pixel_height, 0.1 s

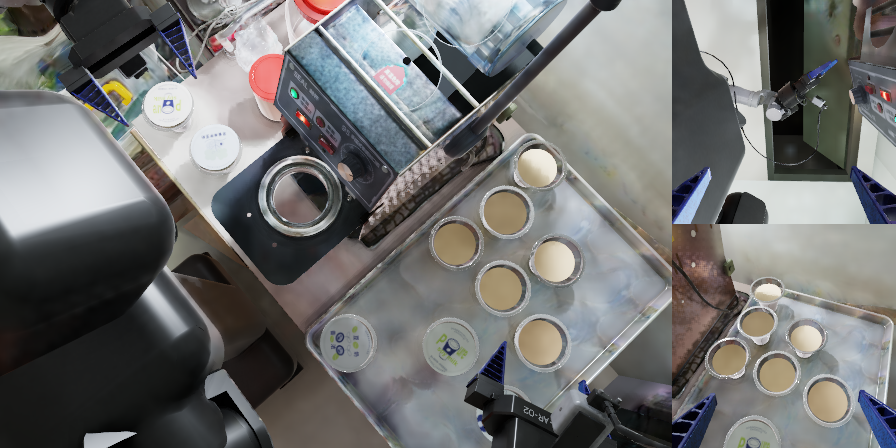R 256 639 -72, 36 59 73, 90 0 -44, 103. L -227 602 266, 61 9 -78, 79 0 62, 103. Camera 951, 0 99 17, 100 0 0

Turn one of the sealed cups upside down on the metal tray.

R540375295493499503500 L158096349500500500500
